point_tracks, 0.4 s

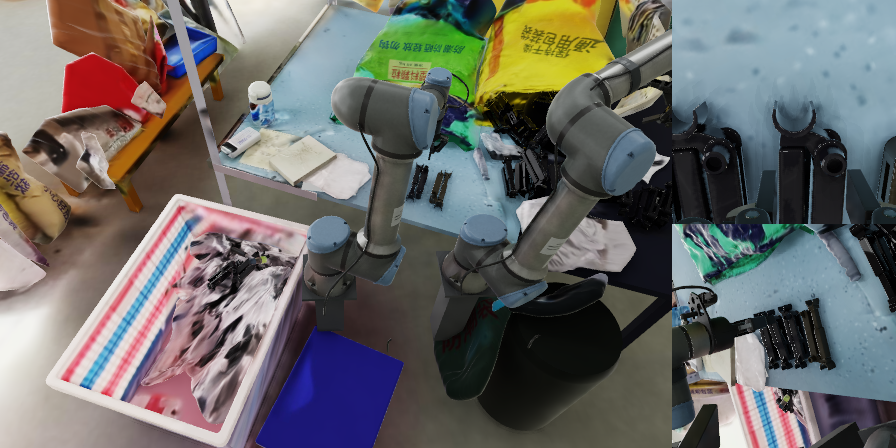R 774 -305 1199, -65 12 75, 52 79 32, 88. L 303 -238 1605, 0 62 78, 96 22 -17, 35. Camera 1968, 0 -62 -79
0: (694.1, 89.9, 1.109)
1: (630.3, 87.1, 1.181)
2: (643.3, 123.6, 1.216)
10: (429.3, 127.5, 1.511)
11: (431.8, 156.4, 1.600)
12: (416.0, 153.3, 1.610)

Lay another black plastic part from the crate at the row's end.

0: (694.0, 89.8, 1.109)
1: (630.2, 87.1, 1.181)
2: (643.2, 123.6, 1.216)
10: (390.8, 116.2, 1.522)
11: (396.4, 143.2, 1.618)
12: (380.3, 143.4, 1.619)
